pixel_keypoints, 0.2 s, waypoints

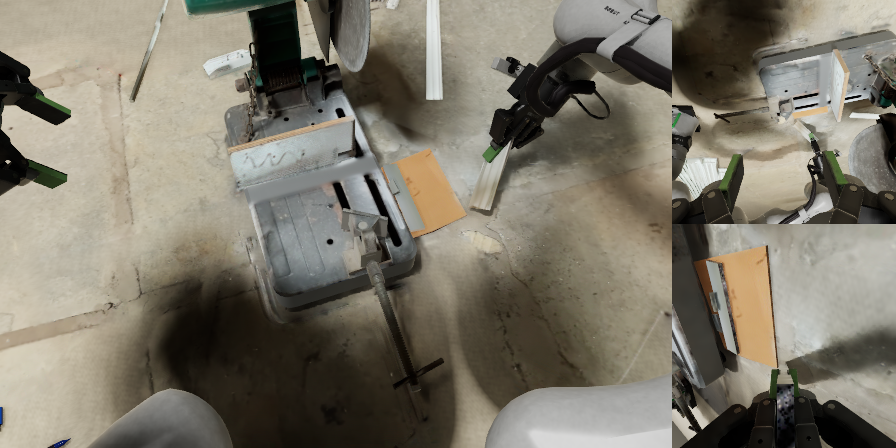R 297 -131 967, -49 70 51, 78 9 62, 11. L -283 -78 522, 50 30 81, -18 -88 43, 75. Camera 846, -3 -52 -86

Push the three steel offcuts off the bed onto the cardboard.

R690315524647391528653393520 L113297501226335498221442502
